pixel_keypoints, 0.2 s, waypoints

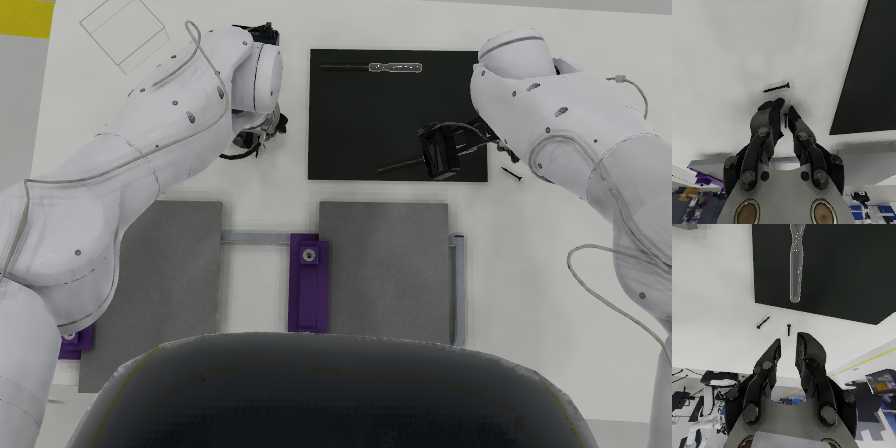R 241 -120 1049, 17 13 98, -22 -96 17, 19. L -111 -133 1092, 1 14 99, 99 14 -3, 5. Camera 1062, 0 -18 -98

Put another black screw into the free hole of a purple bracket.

R677336500676389500669353500 L414330502431367502418364501
